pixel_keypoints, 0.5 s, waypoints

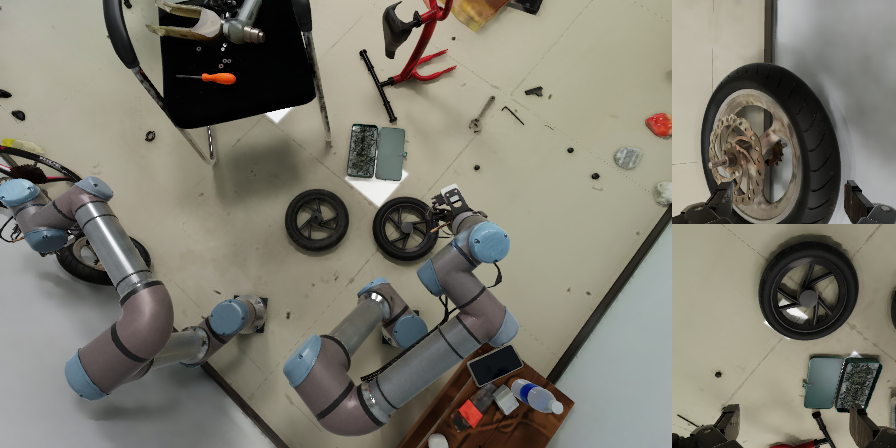R 327 -41 928, 7 -27 96, -100 -7 5, 87. L -869 72 1059, -23 49 84, -62 59 -52, 88. Camera 1334, -4 -21 -98

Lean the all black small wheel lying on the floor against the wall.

R598440675588441672561443630 L221505496221547496256517496
